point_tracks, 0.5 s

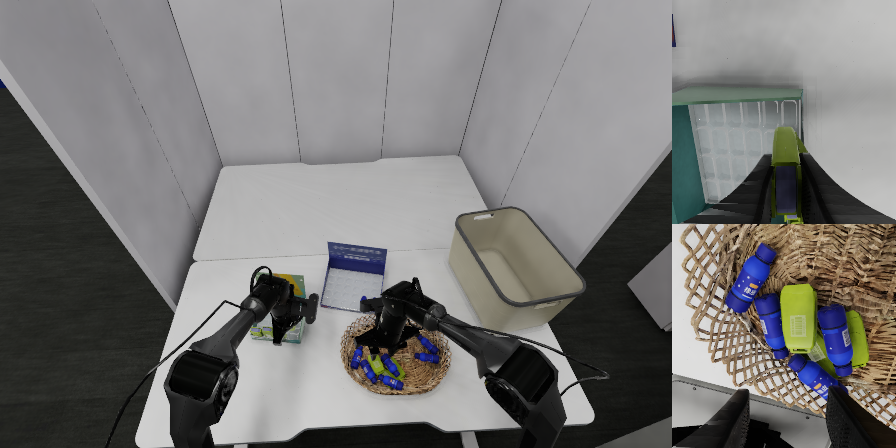R 116 327 856, -10 78 62, 97 -8 25, 44. L -132 279 945, 5 59 80, -14 80 -58, 14. Camera 994, -3 -69 -72
0: (391.1, 324.5, 0.782)
1: (369.8, 354.3, 0.848)
2: (393.2, 350.0, 0.864)
10: (281.3, 306.2, 0.848)
11: (287.6, 329.0, 0.935)
12: (290.3, 317.2, 0.955)

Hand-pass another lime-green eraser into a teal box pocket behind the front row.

0: (389.2, 330.2, 0.801)
1: (371.4, 360.1, 0.868)
2: (394.4, 353.9, 0.884)
10: (281.4, 308.3, 0.854)
11: (288.2, 328.8, 0.944)
12: (289.6, 321.9, 0.955)
